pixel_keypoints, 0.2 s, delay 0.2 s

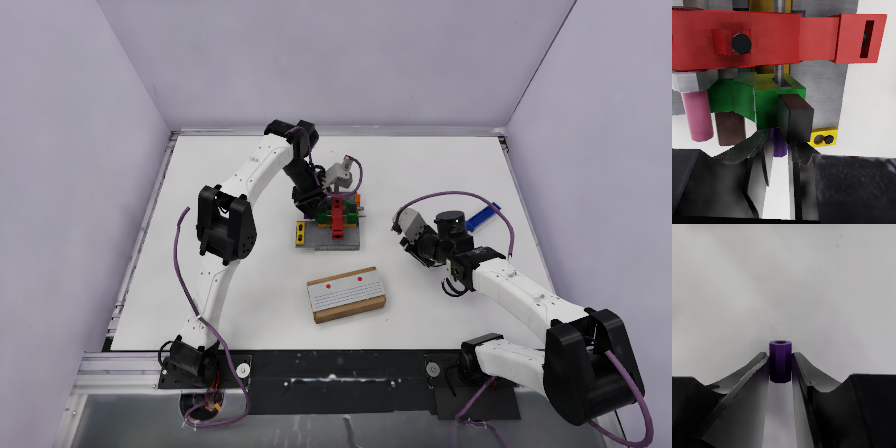R 202 57 882, -41 -16 90, 58 -80 12, 17. L -62 -31 920, 44 65 62, 2 69 -73, 14. Camera 853, 1 -51 -86

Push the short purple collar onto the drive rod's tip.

R599506530561495514563484505 L454434496477485503477478491
